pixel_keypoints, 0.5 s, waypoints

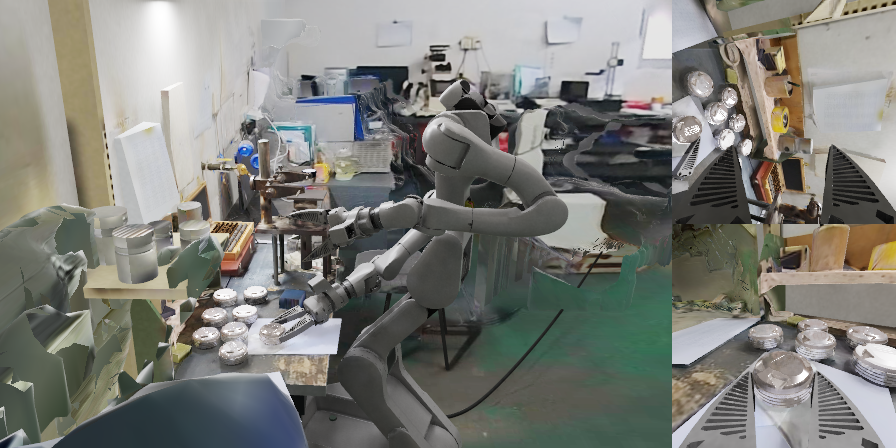R -177 328 1852, -84 47 -29, -46 -30 83, 79. L -104 37 1682, -86 20 47, -32 -93 -17, 119. Camera 974, 0 -94 -34

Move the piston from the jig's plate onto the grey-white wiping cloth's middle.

R476630500451675492435646507
